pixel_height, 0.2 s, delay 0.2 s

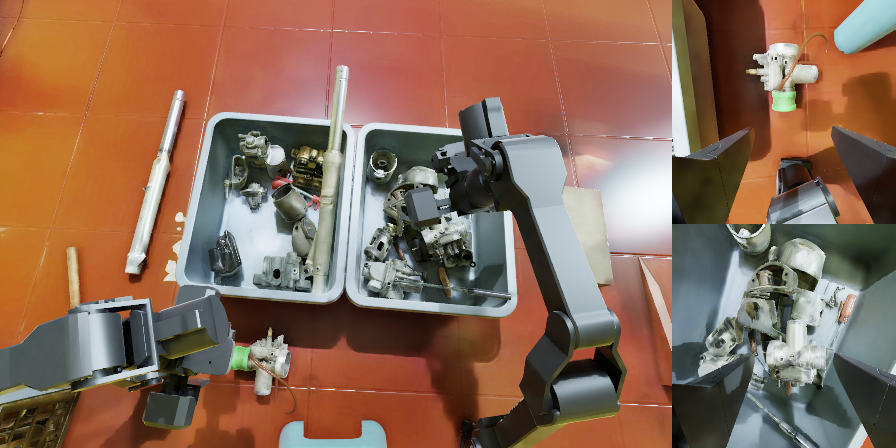R 207 617 238, -5 99 15, 97 1 23, 68. L -199 620 -12, 19 98 -10, -10 -8 -99, 66. Camera 784, 1 95 32, 100 -1 0

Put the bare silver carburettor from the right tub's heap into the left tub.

R446210142498501499483 L208356163500500500501
